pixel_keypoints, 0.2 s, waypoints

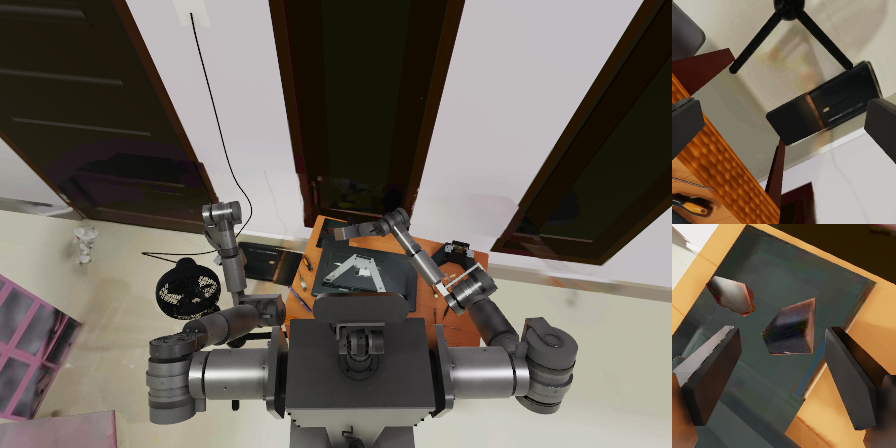R 36 31 1568, -37 6 93, 91 -16 37, 43. L -359 137 1423, 4 55 84, -73 -56 39, 80. Camera 1380, -2 -54 -84

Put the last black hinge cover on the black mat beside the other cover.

R523510491502514490520509493 L390532500
